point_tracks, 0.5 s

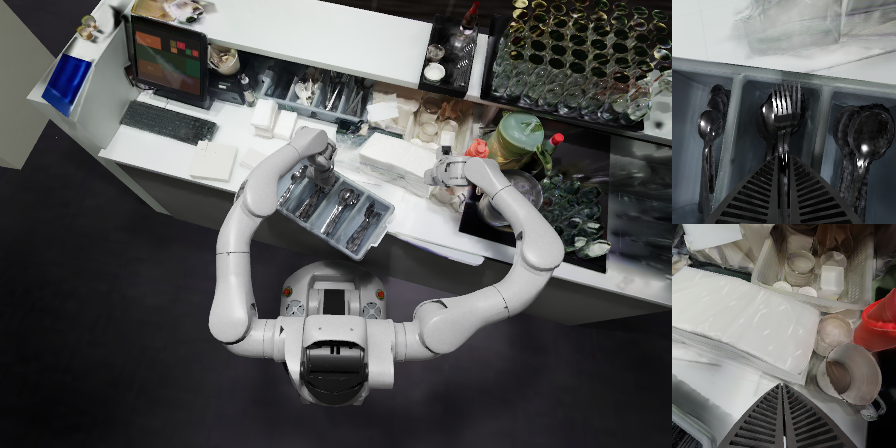R 352 -173 1341, -1 -6 100, 100 3 1, 0. L -59 -150 1408, -4 22 97, 90 43 -6, 9. Camera 1393, 1 -36 -93
0: (438.0, 176.0, 1.221)
1: (426.1, 178.2, 1.341)
2: (431.4, 178.4, 1.341)
10: (321.3, 175.8, 1.291)
11: (324.5, 187.9, 1.407)
12: (317.9, 184.8, 1.409)

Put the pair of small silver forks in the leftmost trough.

0: (438.0, 176.0, 1.221)
1: (426.1, 178.2, 1.341)
2: (431.3, 178.3, 1.341)
10: (300.2, 172.2, 1.296)
11: (307.7, 182.3, 1.413)
12: (302.7, 179.7, 1.416)
